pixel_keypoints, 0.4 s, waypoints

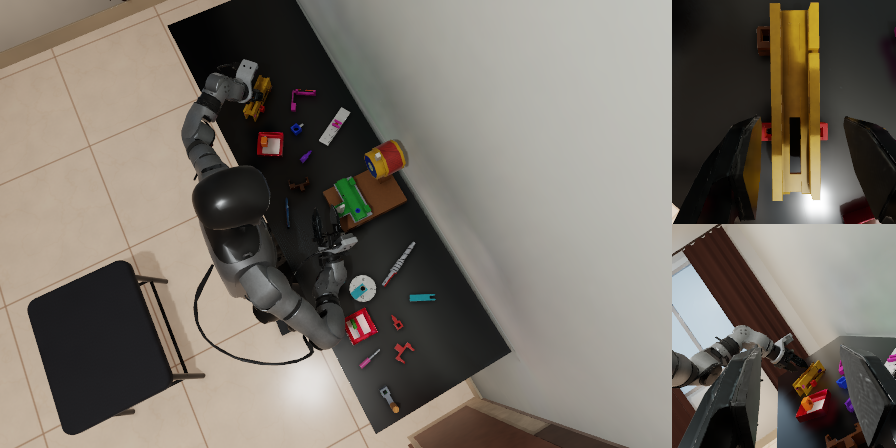R -30 -35 1123, -14 -98 -13, 75 -19 63, 47. L -259 -407 1350, 17 -22 96, 94 32 -10, 49. Camera 1257, 0 -28 -96

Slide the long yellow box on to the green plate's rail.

R495546500478483498499477502 L407307530432316527410305528
